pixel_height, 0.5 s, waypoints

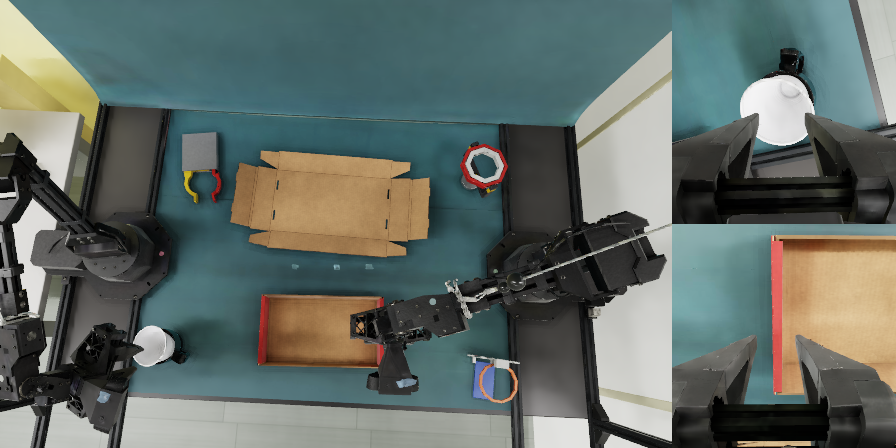R 104 927 2, -1 99 -11, -100 -1 2, 29. L -381 863 -52, 38 92 12, -33 25 -91, 35. Camera 1026, 0 97 24, 100 0 0

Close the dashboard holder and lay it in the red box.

R385331098500500500501 L190320165482434505507
